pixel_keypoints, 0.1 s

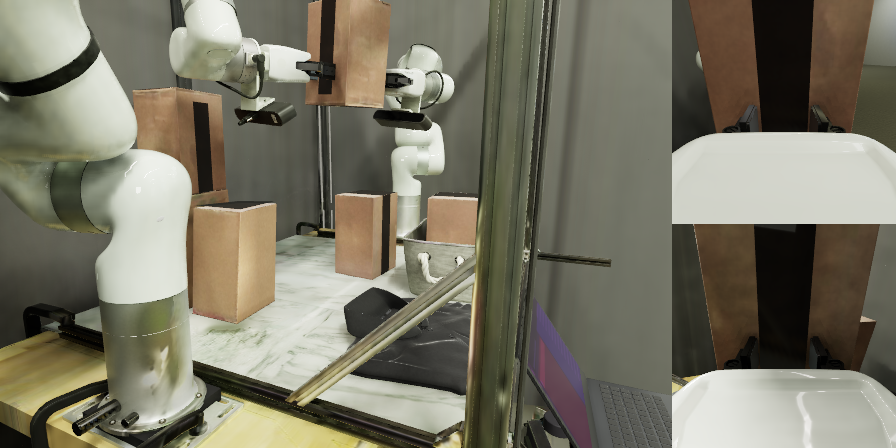R 69 -333 938, -76 13 -64, -65 -25 72, 51. L -28 -317 858, 77 -13 63, 64 25 -73, 51. Camera 330, 0 -98 -19

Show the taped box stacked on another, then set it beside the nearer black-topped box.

R564290500539280502520285499 L438264502497271503478278500
